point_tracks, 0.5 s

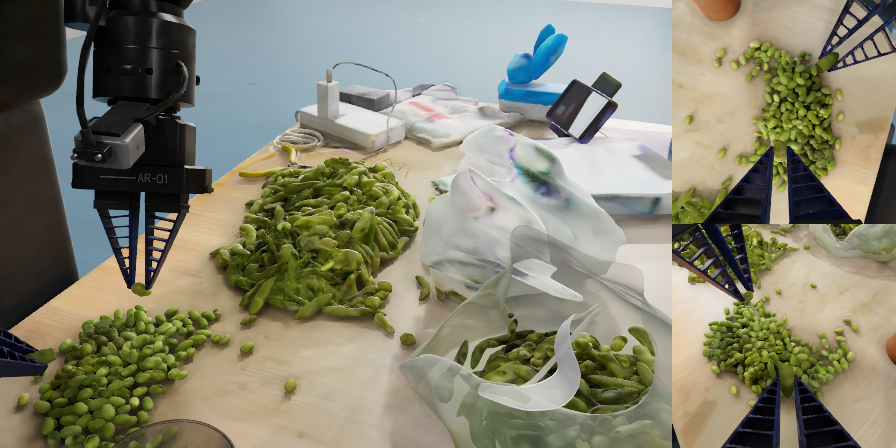R -243 109 542, 66 38 65, 50 41 -76, 15. L -179 50 614, -5 100 3, -100 -6 5, 15. Camera 428, 0 -88 -47
0: (-132.3, 315.9, 0.464)
1: (30.2, 347.6, 0.555)
2: (37.3, 372.0, 0.528)
10: (145.6, 147.0, 0.611)
11: (120.8, 277.6, 0.615)
12: (158.3, 279.9, 0.613)

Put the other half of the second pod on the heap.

0: (-59.6, 275.7, 0.500)
1: (66.2, 329.6, 0.592)
2: (75.6, 349.5, 0.568)
10: (226.9, 94.0, 0.600)
11: (218.0, 215.4, 0.653)
12: (247.7, 207.3, 0.669)
